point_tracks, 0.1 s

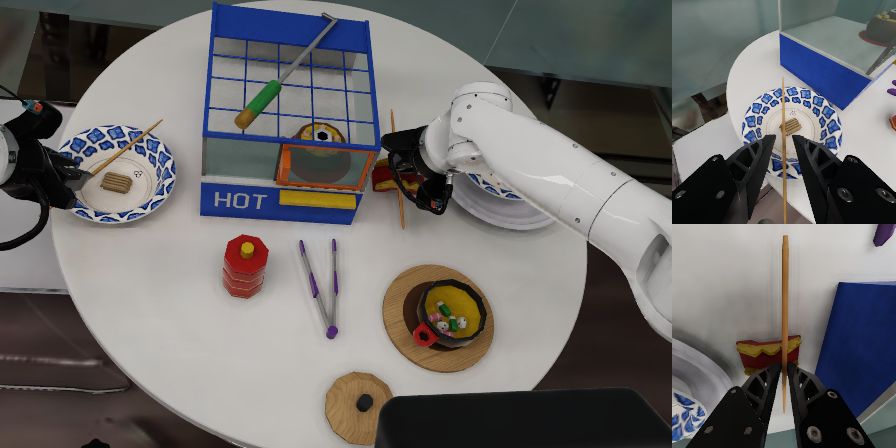R 100 -87 1051, -38 19 90, -92 -17 -35, 4. L -352 -76 901, 26 -8 96, 80 57 -17, 19. Camera 856, 19 -52 -83
0: (437.3, 147.5, 0.943)
1: (404.7, 171.4, 1.055)
2: (391.7, 168.5, 1.047)
10: (15.7, 169.0, 0.785)
11: (90.3, 176.6, 0.897)
12: (69.3, 160.7, 0.904)

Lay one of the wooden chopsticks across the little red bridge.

0: (437.8, 150.5, 0.948)
1: (404.4, 173.7, 1.060)
2: (393.4, 171.3, 1.053)
10: (15.6, 169.0, 0.785)
11: (90.6, 176.8, 0.897)
12: (69.0, 160.5, 0.904)
